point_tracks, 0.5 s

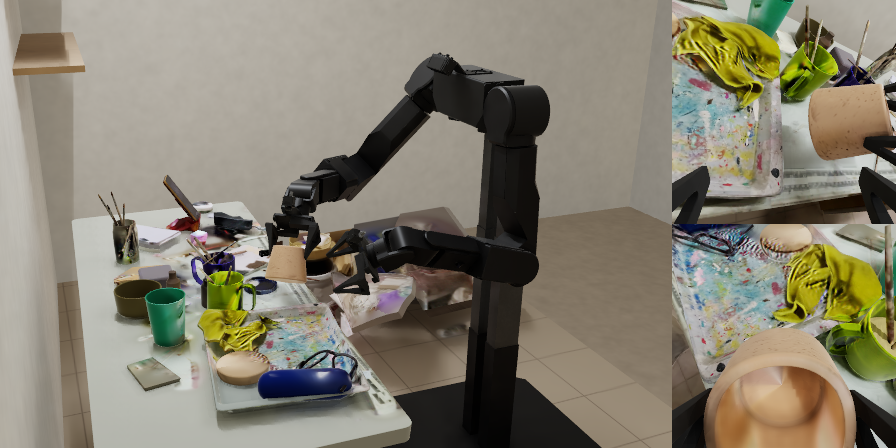R -115 70 1829, -17 85 -50, -98 -8 21, 84. L -2 109 1730, -90 38 23, -16 -76 64, 99. Camera 833, 0 -94 -34
0: (298.3, 211.1, 1.888)
1: (309.4, 254.8, 1.818)
2: (267.7, 251.1, 1.840)
10: (382.9, 252.4, 1.703)
11: (331.0, 251.4, 1.768)
12: (339.2, 293.0, 1.692)

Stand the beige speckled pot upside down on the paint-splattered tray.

0: (303.0, 218.3, 1.921)
1: (303.7, 250.9, 1.825)
2: (278.5, 248.8, 1.839)
10: (374.4, 254.7, 1.681)
11: (326.0, 241.4, 1.754)
12: (329.6, 291.1, 1.713)
